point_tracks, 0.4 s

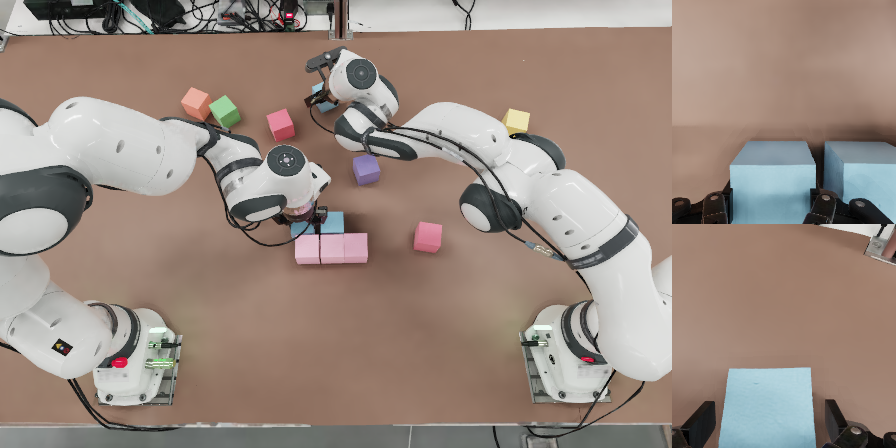R -33 -394 1226, -27 -16 95, 87 -46 17, 86. L -88 3 1069, 1 35 94, 100 -2 -1, 53. Camera 1039, -1 -35 -94
0: (335.7, 89.8, 1.112)
1: (310.1, 102.9, 1.217)
2: (340.3, 89.0, 1.235)
10: (298.6, 208.0, 0.956)
11: (316.6, 225.0, 1.068)
12: (289.3, 225.5, 1.069)

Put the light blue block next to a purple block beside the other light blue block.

0: (335.9, 89.8, 1.112)
1: (310.5, 103.2, 1.217)
2: (340.7, 89.3, 1.235)
10: (298.9, 207.6, 0.955)
11: (309.2, 224.8, 1.068)
12: (297.2, 224.9, 1.068)
